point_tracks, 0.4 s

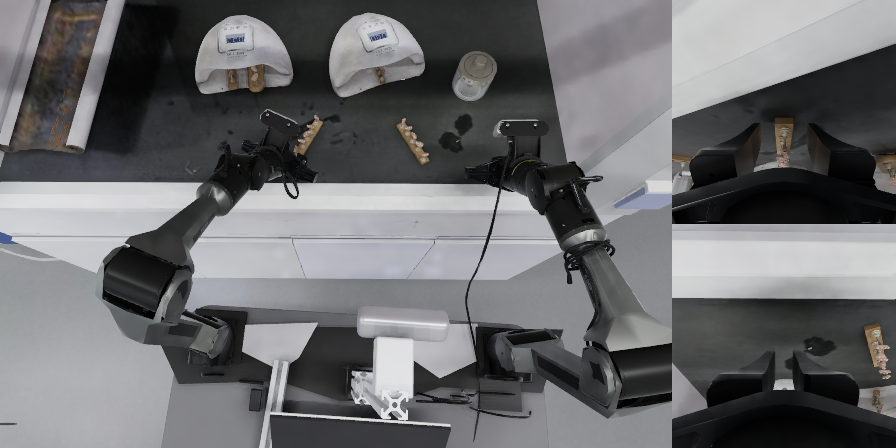R 310 -107 828, -1 -24 97, -100 1 0, 14. L -91 -142 918, 29 -25 92, -89 -43 16, 45. Camera 852, 0 -31 -95
0: (524.5, 176.4, 0.712)
1: (506.5, 168.2, 0.828)
2: (488.7, 168.3, 0.828)
10: (268.8, 164.2, 0.807)
11: (279.8, 151.1, 0.923)
12: (306.5, 163.6, 0.913)

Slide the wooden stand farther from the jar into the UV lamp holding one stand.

0: (524.4, 176.4, 0.712)
1: (506.5, 168.2, 0.828)
2: (488.7, 168.3, 0.828)
10: (272.5, 162.3, 0.819)
11: (283.4, 148.1, 0.934)
12: (309.9, 161.0, 0.924)
